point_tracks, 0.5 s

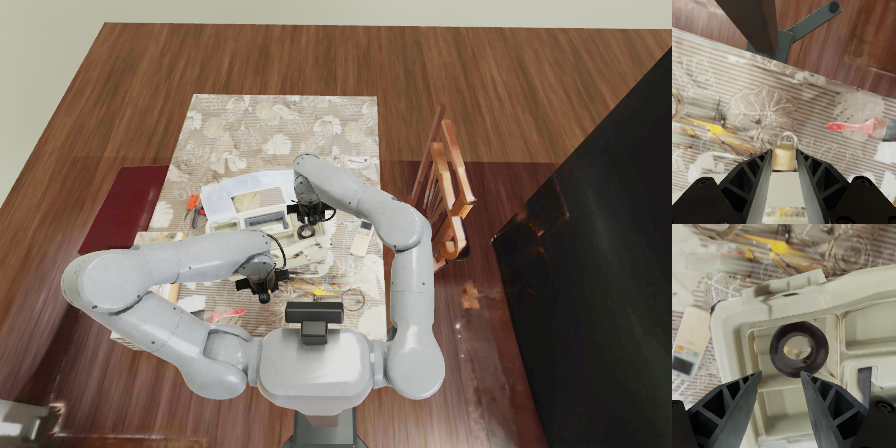R -80 -4 1225, -5 52 85, -99 9 -11, 30. L -197 191 1098, -1 52 86, -97 21 -13, 20. Camera 1253, 0 -52 -86
0: (310.5, 201.2, 1.123)
1: (318.8, 221.9, 1.228)
2: (303.0, 223.3, 1.222)
10: (260.3, 273.6, 0.995)
11: (260.2, 292.2, 1.095)
12: (273.9, 289.1, 1.101)

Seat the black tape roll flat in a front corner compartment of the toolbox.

0: (313.9, 187.8, 1.099)
1: (320.3, 211.9, 1.205)
2: (297.4, 205.6, 1.201)
10: (260.2, 273.6, 0.995)
11: (263.6, 291.5, 1.097)
12: (270.5, 289.8, 1.099)
